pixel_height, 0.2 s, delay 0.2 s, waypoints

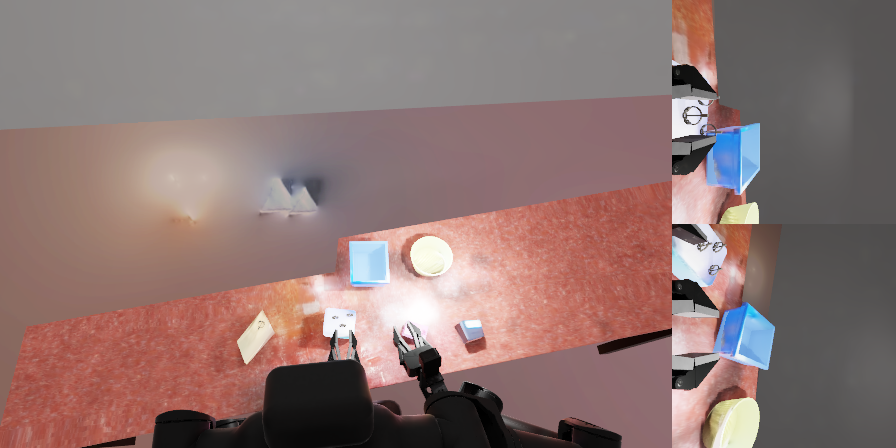R 179 1176 245, -33 31 89, 94 0 35, 33. L 16 1248 245, 0 4 100, 100 1 0, 33. Camera 1344, 0 90 43, 100 0 0

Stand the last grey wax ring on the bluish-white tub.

R403330168500500500501 L343335101503513512501
